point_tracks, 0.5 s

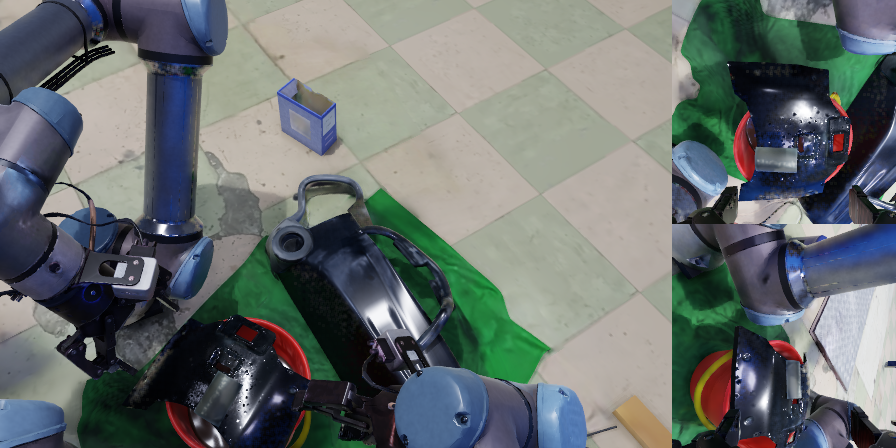R -22 238 765, -74 17 66, -61 -57 -54, 88. L -235 148 794, 41 56 72, 50 -80 34, 87. Camera 1121, 0 -55 -83
0: (395.5, 419.5, 0.686)
1: (344.6, 432.2, 0.794)
2: (290.1, 397.1, 0.735)
10: (89.9, 294.0, 0.708)
11: (178.9, 303.5, 0.813)
12: (129.0, 375.1, 0.776)

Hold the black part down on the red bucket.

0: (396.4, 419.2, 0.683)
1: (345.4, 432.0, 0.791)
2: (290.7, 396.8, 0.733)
10: (88.6, 293.1, 0.707)
11: (177.9, 302.8, 0.812)
12: (127.9, 374.4, 0.775)
